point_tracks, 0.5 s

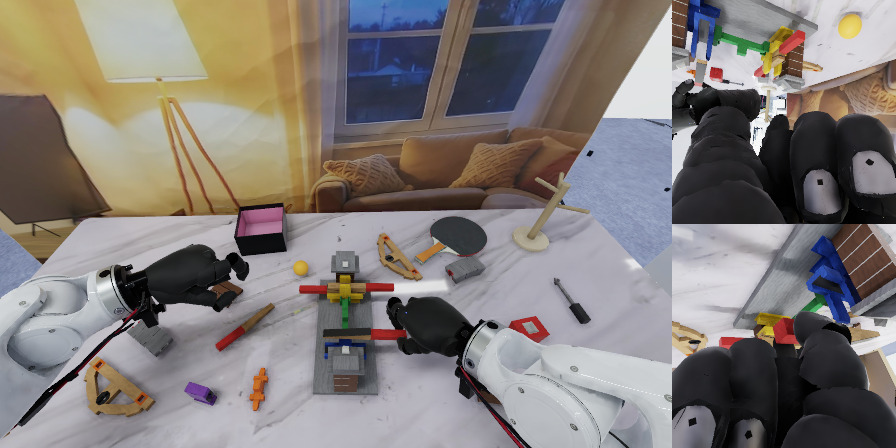R 108 191 508, -49 62 61, -5 68 -73, 11, tips -50 -119 188, -39 -137 194, -50 -116 104, -25 -109 113, -14 -106 107. L -170 107 500, 77 48 41, 35 -87 35, 20, tips -18 124 206, -7 139 204, -23 116 122, -2 109 119, 11 106 112. Camera 619, -2 -72 -69
0: (447.4, 302.0, 0.434)
1: (396.6, 324.8, 0.519)
2: (398.4, 342.0, 0.496)
3: (-0.050, -0.119, 0.188)
4: (-0.039, -0.137, 0.194)
5: (-0.050, -0.116, 0.104)
6: (-0.025, -0.109, 0.113)
7: (-0.014, -0.106, 0.107)
10: (167.0, 255.4, 0.451)
11: (242.8, 275.2, 0.507)
12: (232.0, 296.8, 0.494)
13: (-0.018, 0.124, 0.206)
14: (-0.007, 0.139, 0.204)
15: (-0.023, 0.116, 0.122)
16: (-0.002, 0.109, 0.119)
17: (0.011, 0.106, 0.112)

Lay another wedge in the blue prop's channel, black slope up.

0: (443.1, 305.7, 0.443)
1: (394.4, 331.6, 0.523)
2: (395.6, 342.4, 0.508)
4: (-0.040, -0.138, 0.195)
10: (167.0, 255.4, 0.451)
11: (243.3, 274.4, 0.508)
12: (231.6, 297.6, 0.493)
14: (-0.006, 0.138, 0.204)
17: (0.011, 0.106, 0.111)
